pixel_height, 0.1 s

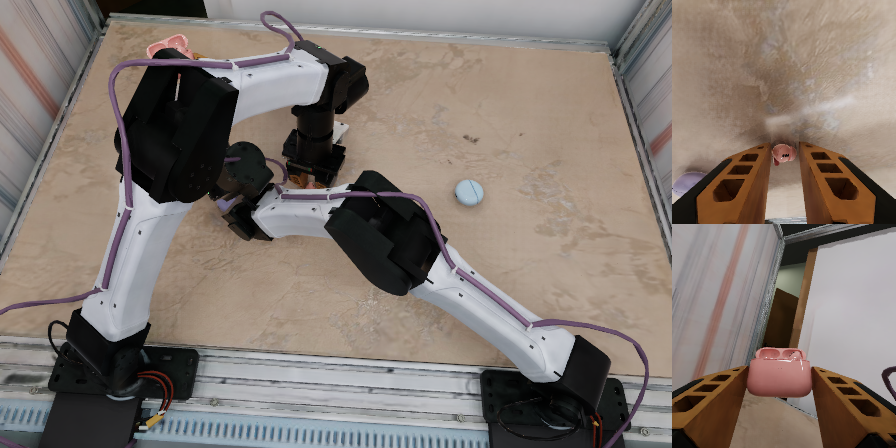R -220 492 525, -38 -51 77, 92 -19 33, 60. L -29 699 466, -5 99 -11, 94 1 -35, 22. Camera 716, 2 87 48, 100 -2 0

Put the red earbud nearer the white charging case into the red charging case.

R178070223500500500496 L313164057511499499496
